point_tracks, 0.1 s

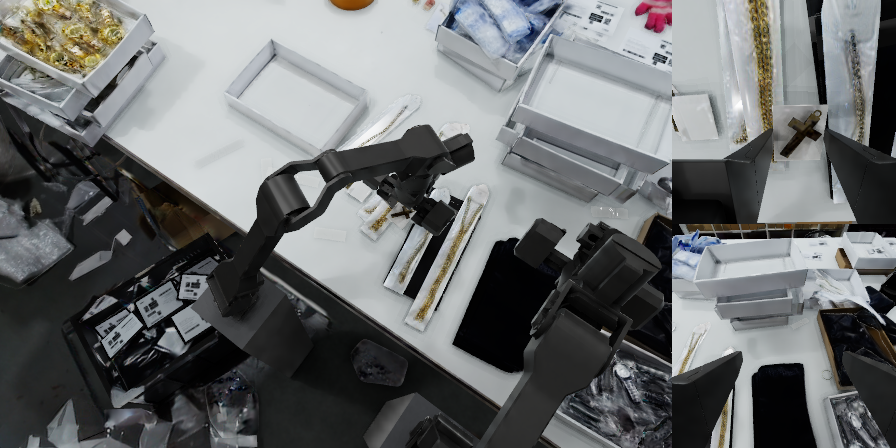R 373 42 731, 49 -37 79, 79 56 -23, 86. L 137 -26 1031, -3 40 92, 77 60 -23, 40. Camera 1001, -3 -36 -93
0: (581.3, 291.2, 0.636)
1: (557.2, 232.0, 0.743)
2: (623.0, 273.4, 0.718)
10: (412.0, 184.3, 0.921)
11: (413.6, 220.1, 1.024)
12: (390.6, 203.0, 1.038)

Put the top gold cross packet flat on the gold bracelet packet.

0: (581.3, 291.2, 0.636)
1: (557.2, 232.0, 0.743)
2: (623.0, 273.3, 0.718)
10: (425.6, 196.3, 0.912)
11: (426.0, 229.5, 1.015)
12: (405.0, 217.6, 1.026)
